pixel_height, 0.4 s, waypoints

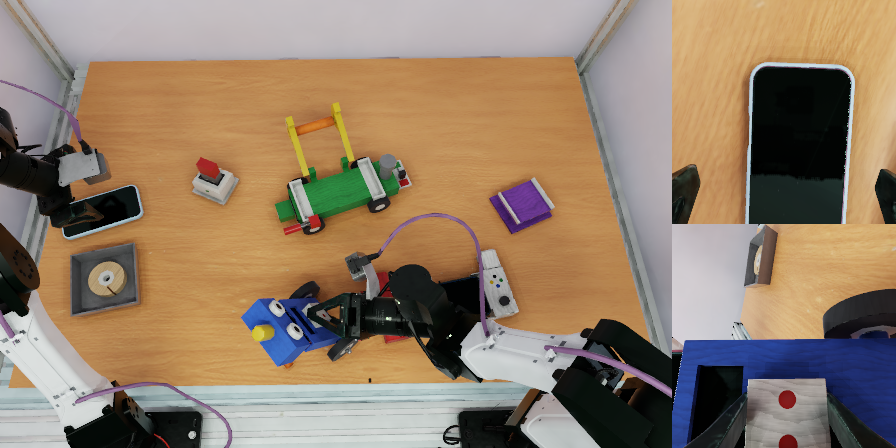R -21 765 178, -92 37 13, 39 88 26, 36. L -448 801 406, 34 92 17, 37 3 -93, 92. Camera 863, 1 92 40, 100 -1 0

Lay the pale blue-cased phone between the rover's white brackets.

R320311093505502504489 L087199060496502499501
